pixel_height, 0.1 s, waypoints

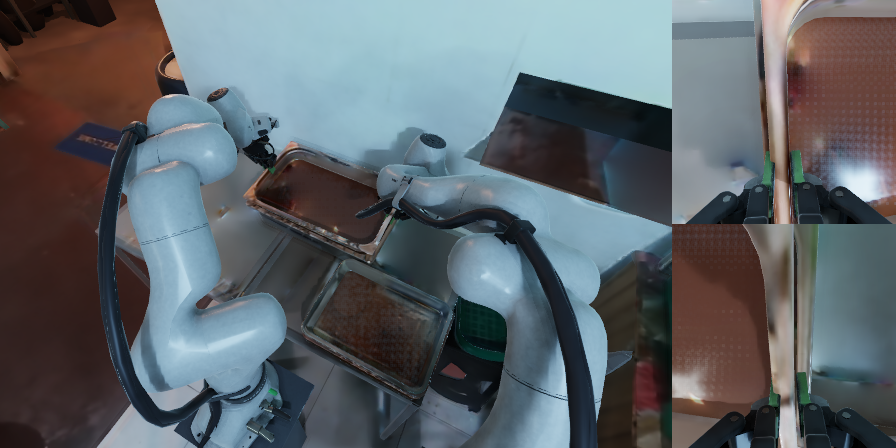R 174 913 714, -19 98 6, 87 19 -46, 17. L -240 910 939, 27 95 12, 85 -18 -49, 17. Camera 1066, 0 80 60, 100 0 0

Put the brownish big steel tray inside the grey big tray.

R390220152497501501484 L270170154500502501483
